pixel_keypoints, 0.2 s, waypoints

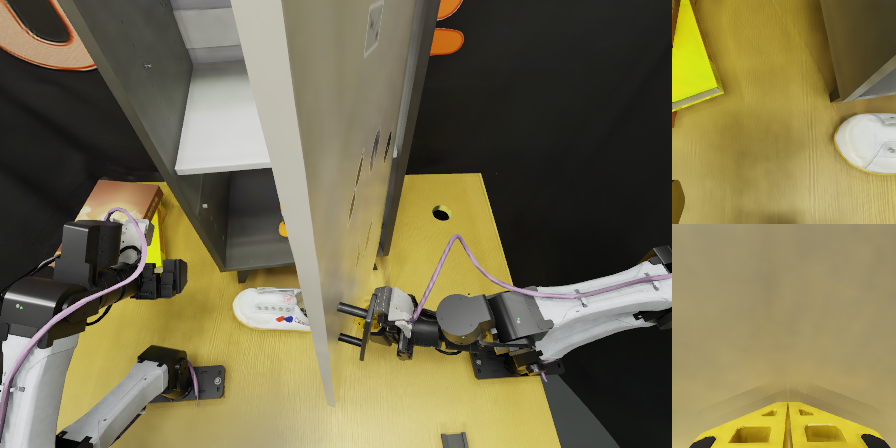R 44 168 659, -92 0 38, 20 -84 50, 0. L -342 87 715, 3 -6 100, 100 1 -3, 93. Camera 927, -2 -55 -84

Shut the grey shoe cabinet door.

R571652480500633477504613481 L278590500348570500287569500
